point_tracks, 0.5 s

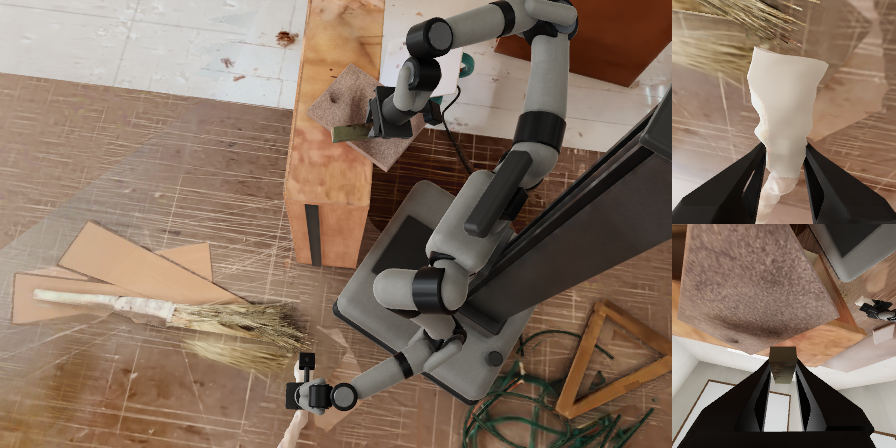R 74 -195 1163, -43 22 88, 15 97 -17, 28. L -89 468 1544, -13 29 95, 99 6 11, 40. Camera 1743, 0 -30 -95
0: (403.2, 105.1, 1.058)
1: (370.1, 117.6, 1.167)
2: (373.8, 139.8, 1.159)
10: (306.6, 396.0, 1.430)
11: (314.2, 396.2, 1.548)
12: (292.1, 395.7, 1.541)

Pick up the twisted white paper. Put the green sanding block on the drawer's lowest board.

0: (419.8, 79.4, 1.060)
1: (388.1, 94.1, 1.170)
2: (387.7, 103.4, 1.168)
10: (298.1, 392.6, 1.388)
11: (294.2, 392.5, 1.503)
12: (287.0, 390.4, 1.500)
